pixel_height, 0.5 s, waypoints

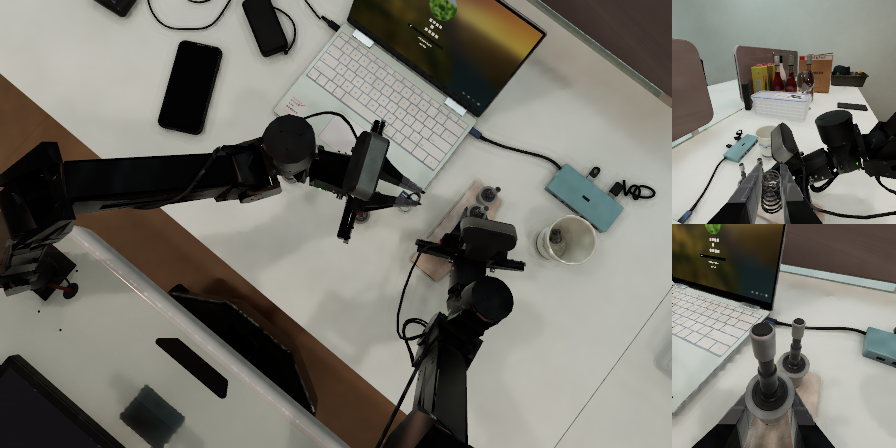R 229 839 118, 20 33 92, 98 1 -22, 26. L 107 681 121, 95 0 -30, -30 0 -95, 14. Camera 889, 0 99 12, 100 0 0

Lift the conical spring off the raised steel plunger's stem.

R472215027500500500474 L415196208500500500486
